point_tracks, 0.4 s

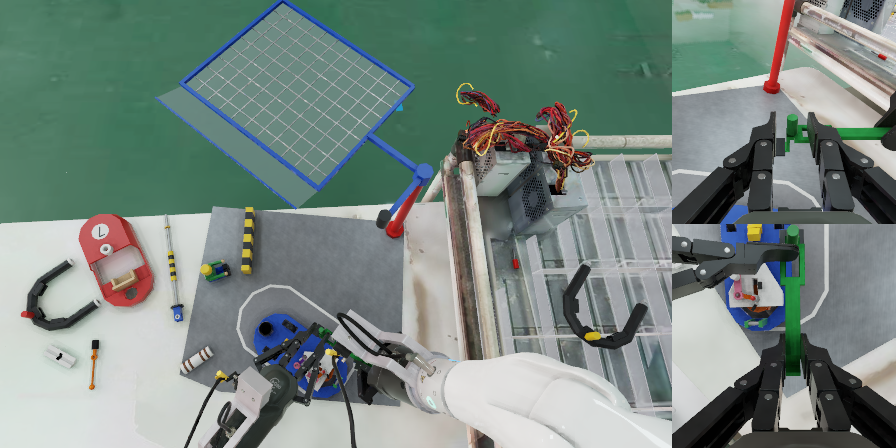R 45 237 707, -30 20 93, 59 -73 35, 12. L -31 196 726, 59 -64 49, 81 47 -36, 25. Camera 918, 4 -34 -94
0: (390.9, 369.3, 0.596)
1: (356.4, 368.0, 0.702)
2: (366.8, 352.4, 0.713)
10: (274.0, 390.4, 0.668)
11: (329.0, 341.1, 0.718)
12: (308.8, 326.7, 0.734)

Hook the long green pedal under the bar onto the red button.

0: (391.1, 369.3, 0.596)
1: (358.6, 365.0, 0.704)
2: (365.1, 355.3, 0.711)
10: (275.7, 388.8, 0.669)
11: (324.6, 335.5, 0.723)
12: (315.8, 329.1, 0.731)
